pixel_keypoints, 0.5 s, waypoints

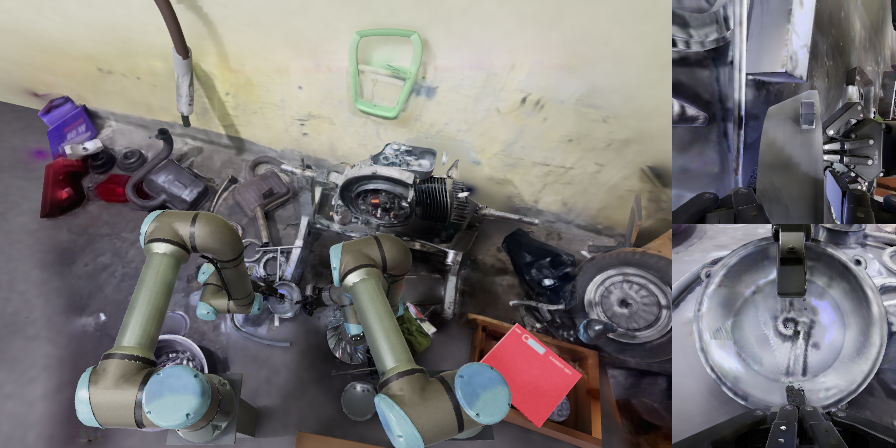R -150 326 1594, -71 29 64, 11 -85 51, 0. L -229 297 1554, 80 38 47, 59 -36 -72, 53. Camera 1547, 0 -52 -85

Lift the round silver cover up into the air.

R483611500463620502464617498 L416597503445609512442612490
